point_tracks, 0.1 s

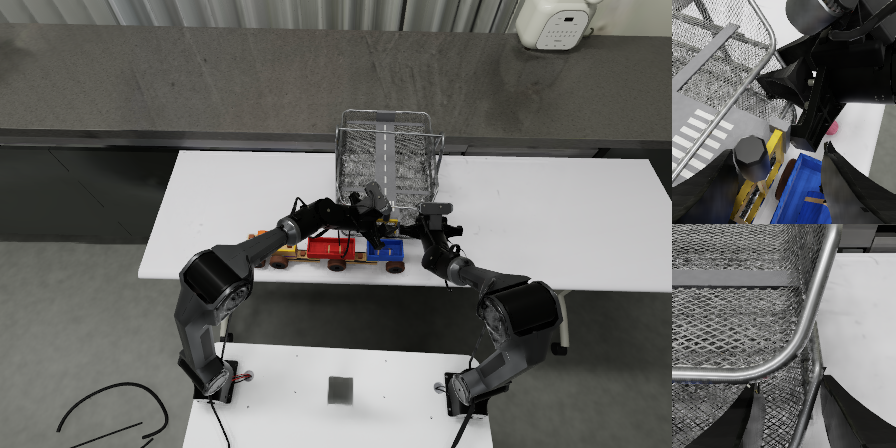R 245 -19 983, 7 -48 87, 100 2 -8, 31. L 123 -5 896, 74 7 67, 36 80 -48, 45. Camera 938, -1 -53 -85
0: (433.7, 239.9, 0.878)
1: (417.0, 216.7, 0.985)
2: (436.2, 217.0, 0.981)
10: (351.3, 218.1, 0.816)
11: (391.8, 232.6, 0.881)
12: (380.5, 211.5, 0.912)

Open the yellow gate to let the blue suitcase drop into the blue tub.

0: (437.6, 237.3, 0.862)
1: (422.5, 209.8, 0.963)
2: (442.2, 211.8, 0.960)
10: (344.2, 213.0, 0.798)
11: (387.6, 224.2, 0.862)
12: (374.3, 203.6, 0.893)
